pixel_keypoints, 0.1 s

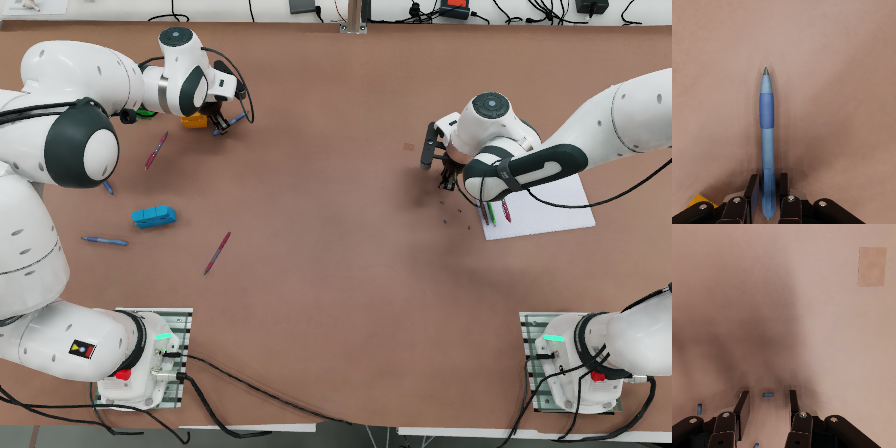R 304 -123 1124, -1 32 95, 26 -91 31, 37. L -337 -280 1171, 0 32 95, 64 73 -25, 21. Camera 1038, 0 -32 -95

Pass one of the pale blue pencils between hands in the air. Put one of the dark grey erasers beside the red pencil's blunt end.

R620405500606446501609423499 L373320500388363501382352499
